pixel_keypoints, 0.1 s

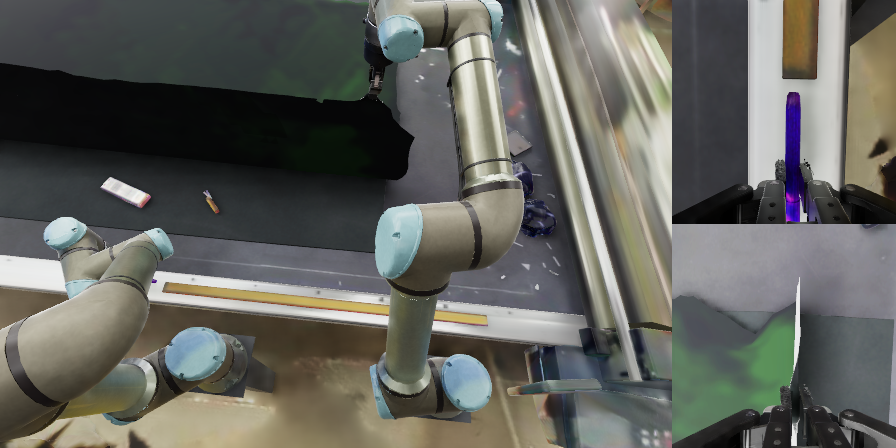R 98 -345 935, -2 41 91, -8 91 -41, 9. L -607 161 1057, -2 46 89, -9 88 -46, 13. Camera 1070, 2 -46 -89

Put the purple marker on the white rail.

R543248500537301498537309502 L274565516295591518298581512
